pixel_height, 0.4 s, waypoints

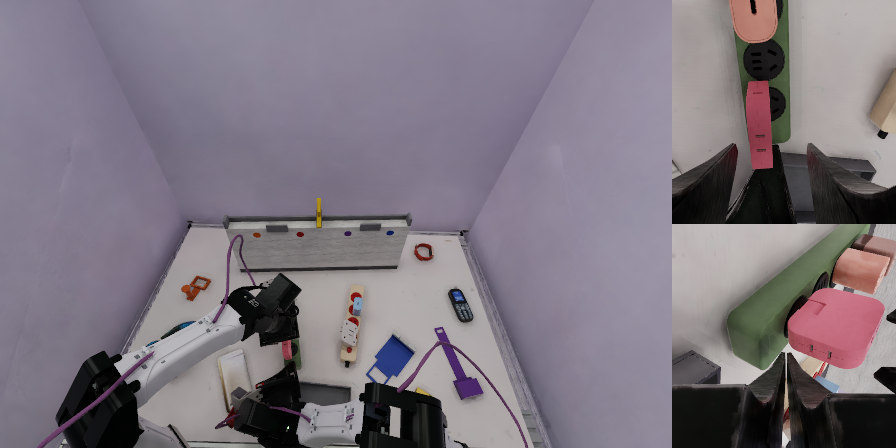R -101 829 259, -25 53 81, -14 -85 51, 0. L -114 766 314, 11 93 36, 97 -18 16, 49. Camera 880, 2 72 69, 100 -3 0

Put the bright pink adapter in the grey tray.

R290367043499499500501 L285343086493499505499
